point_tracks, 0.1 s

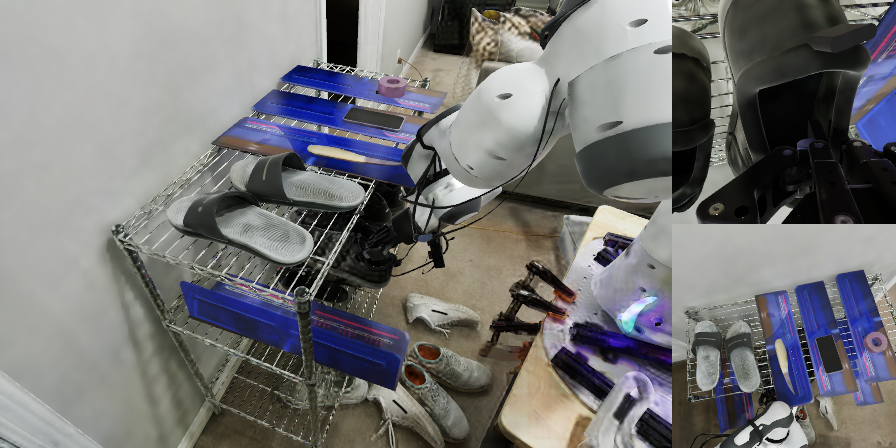R 60 75 913, -75 50 44, -20 46 -87, 7. Camera 641, 0 -72 -69
0: (401.8, 230.5, 0.861)
1: (361.6, 252.3, 0.925)
2: (360.0, 258.3, 0.901)

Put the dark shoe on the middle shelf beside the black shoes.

0: (399.8, 233.9, 0.871)
1: (361.7, 255.3, 0.942)
2: (359.4, 264.8, 0.905)
